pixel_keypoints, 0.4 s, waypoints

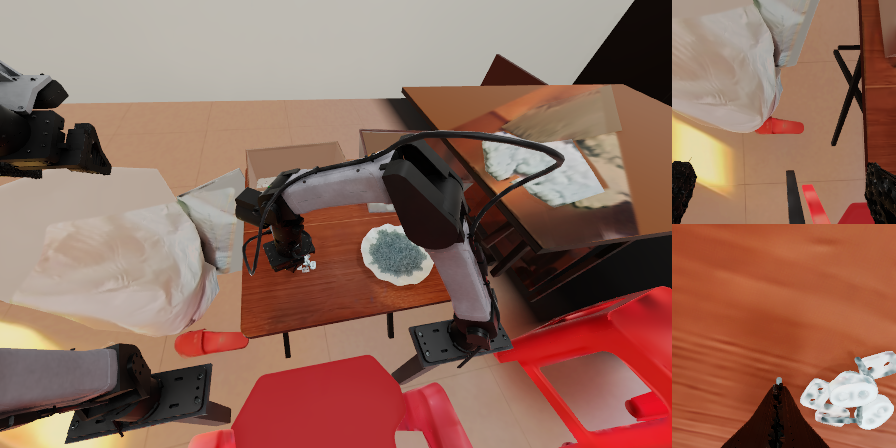R -110 109 635, -7 65 76, 88 -32 34, 1. L -402 -84 385, -12 24 96, 99 -8 15, 94. Camera 577, 7 -64 -77

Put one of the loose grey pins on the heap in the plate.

R452503438453552449459550445 L141342499
